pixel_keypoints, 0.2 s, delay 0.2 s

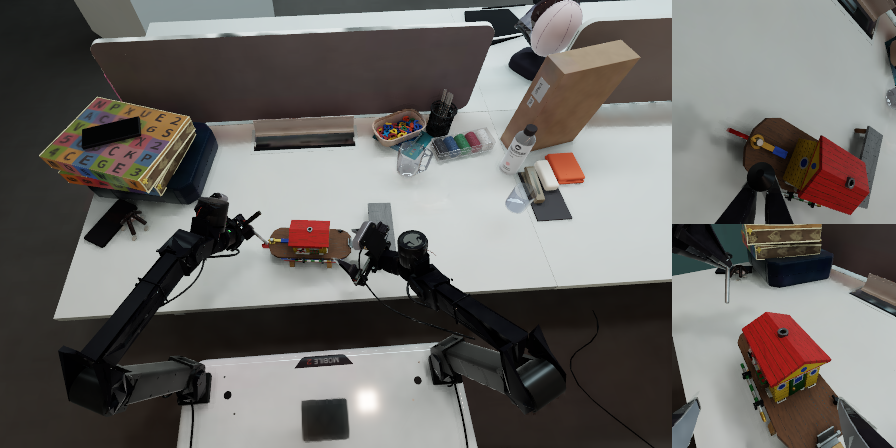R 29 54 901, -83 -26 49, 49 -76 43, 87. L -218 13 910, 25 -15 96, 78 -56 -29, 6. Camera 981, -1 -50 -87

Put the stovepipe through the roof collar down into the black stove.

R555555500500561498523506502 L416515485447492479439492478
